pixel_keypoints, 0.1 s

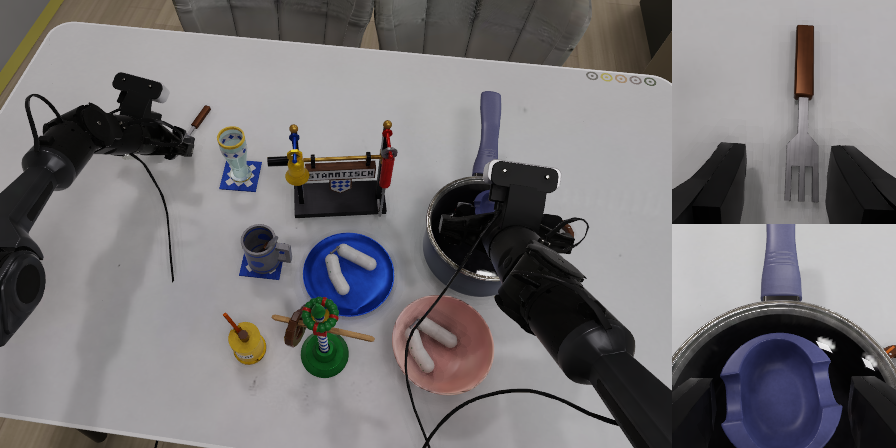R 210 -10 665, 11 -31 94, 99 15 -6, 65. L -282 -149 861, 24 -13 96, 93 33 -19, 38. Camera 698, 0 -50 -87

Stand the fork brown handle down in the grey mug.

R681546473628487477690501478 L301369512360381509329365511
